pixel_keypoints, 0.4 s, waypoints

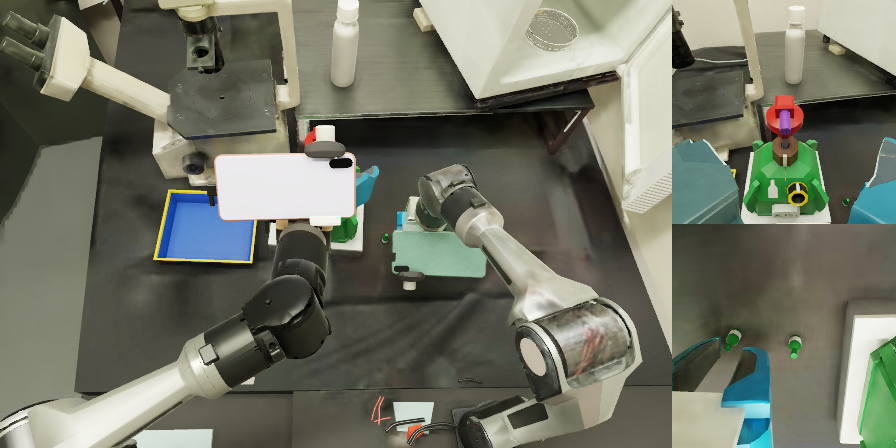R 160 26 908, -3 29 96, -99 -11 1, 21. L -28 -90 656, 4 -63 77, 100 9 1, 30. Camera 846, 5 -45 -89

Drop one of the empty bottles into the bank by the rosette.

R593496506588524505571522505 L473483500499409500461405500
